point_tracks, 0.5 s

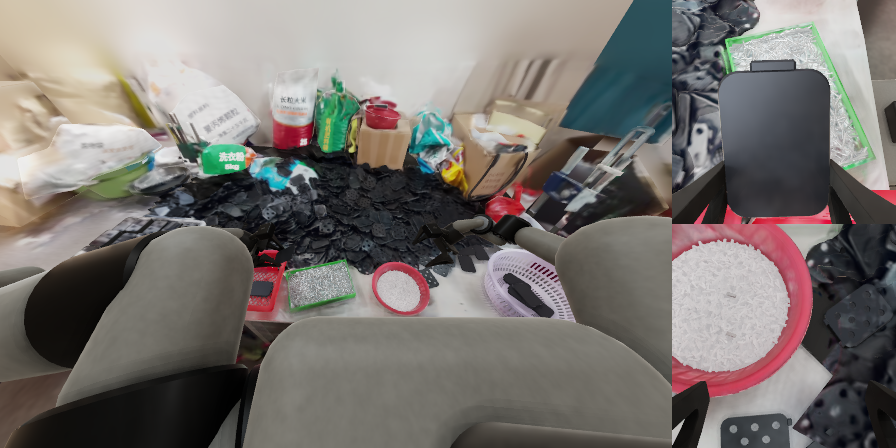R 294 100 644, -61 61 50, -20 -73 65, 89. L -181 106 604, 75 47 46, -4 73 -69, 54. Base. Camera 677, 0 -70 -72
0: (454.3, 232.5, 0.583)
1: (430.4, 267.3, 0.608)
2: (414.4, 240.6, 0.680)
10: (243.3, 240.8, 0.549)
11: (276.8, 267.2, 0.579)
12: (282.6, 247.6, 0.630)
base: (0.000, 0.000, 0.000)

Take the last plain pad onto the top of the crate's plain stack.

0: (456.9, 247.7, 0.605)
1: (445.1, 282.6, 0.645)
2: (425.8, 256.8, 0.719)
10: (217.2, 247.1, 0.519)
11: (245.4, 277.6, 0.572)
12: (253.1, 259.9, 0.616)
